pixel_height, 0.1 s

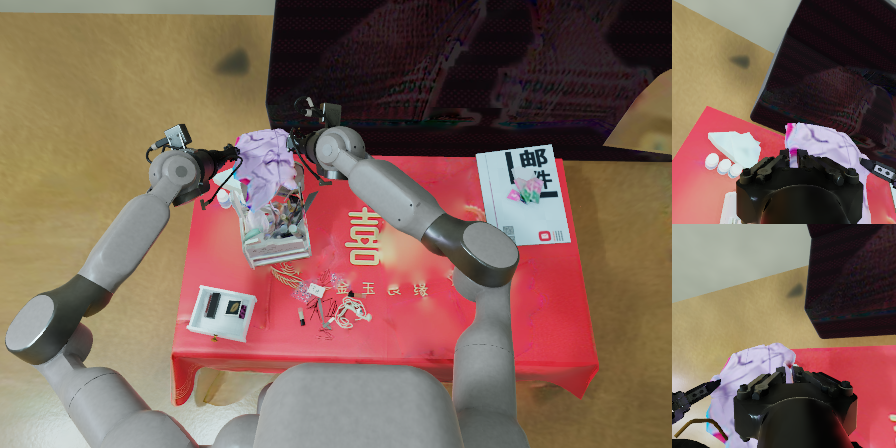R -127 1066 681, -44 73 52, 89 43 15, 9. L -256 1066 657, 23 74 64, 89 -42 17, 9. Camera 1426, -1 92 40, 100 1 0

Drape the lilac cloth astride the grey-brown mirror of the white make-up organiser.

R289138364496500499491 L237148362496500499491
